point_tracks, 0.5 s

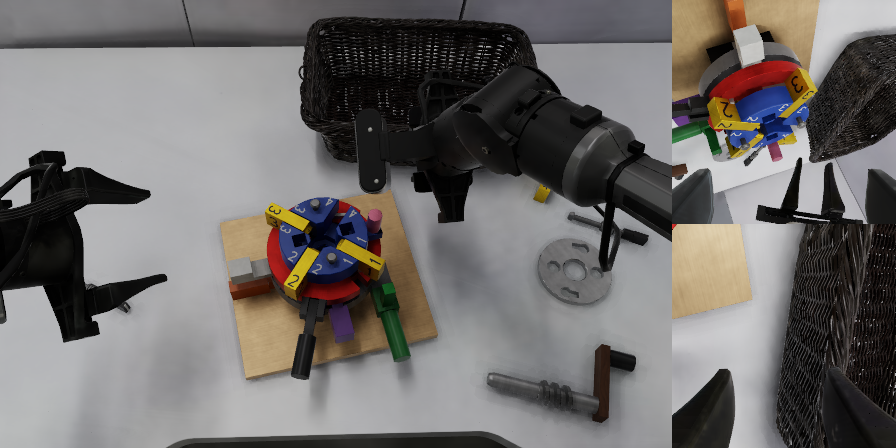R 90 -71 677, -16 3 99, -10 -99 2, 40. L -167 13 543, 58 -5 81, -23 -97 10, 65. Camera 698, 1 -50 -87
0: (460.9, 138.5, 0.559)
1: (423.4, 185.0, 0.677)
2: (417.7, 129.2, 0.677)
10: (-3.4, 251.3, 0.445)
11: (129.4, 191.4, 0.548)
12: (149.2, 287.9, 0.539)

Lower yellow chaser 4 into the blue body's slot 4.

0: (503.0, 150.0, 0.588)
1: (488.5, 187.7, 0.708)
2: (462.3, 140.1, 0.709)
10: (-3.4, 251.5, 0.445)
11: (129.3, 190.8, 0.548)
12: (149.4, 288.5, 0.539)
